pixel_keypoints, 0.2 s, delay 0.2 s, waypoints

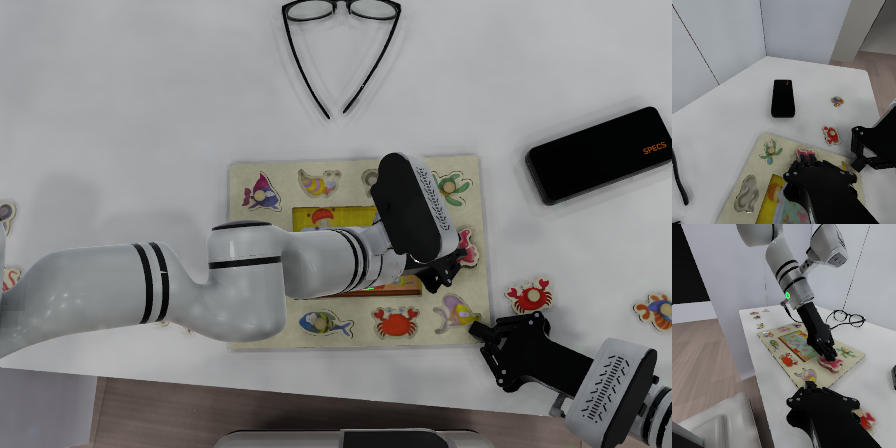R 160 119 821, -69 -29 67, 52 -84 17, 0. L 131 26 828, 62 -3 78, 34 91 -23, 12. Camera 852, -4 -23 -97

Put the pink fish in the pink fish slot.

R740731502640675504649652504 L562556497620550504613525498
